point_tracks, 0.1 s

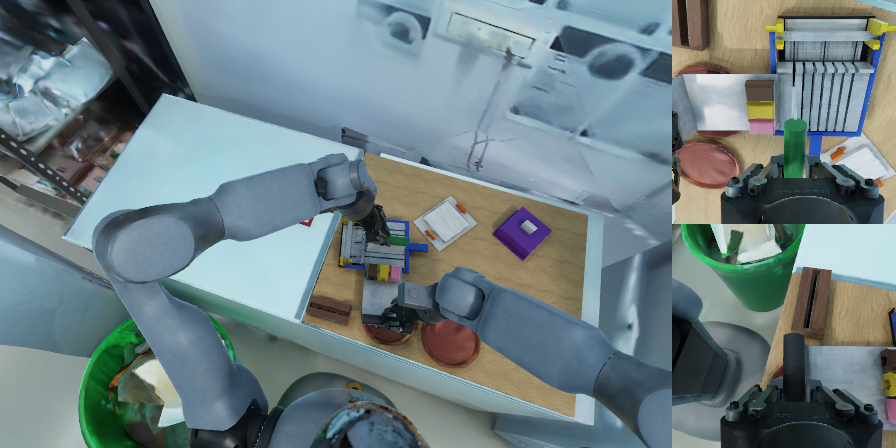R 119 243 928, -39 39 83, 10 -89 46, 24. L 132 42 934, 45 43 78, 10 -90 43, 22. Camera 1068, 0 -42 -91
0: (410.2, 311.8, 0.828)
1: (383.1, 329.6, 0.918)
2: (383.8, 312.0, 0.938)
10: (370.2, 219.8, 0.841)
11: (388.7, 233.0, 0.943)
12: (388.0, 248.2, 0.925)

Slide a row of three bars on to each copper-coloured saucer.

0: (410.2, 314.7, 0.821)
1: (383.1, 326.4, 0.918)
2: (383.4, 318.3, 0.926)
10: (370.4, 219.1, 0.840)
11: (388.7, 236.2, 0.938)
12: (388.4, 243.4, 0.929)
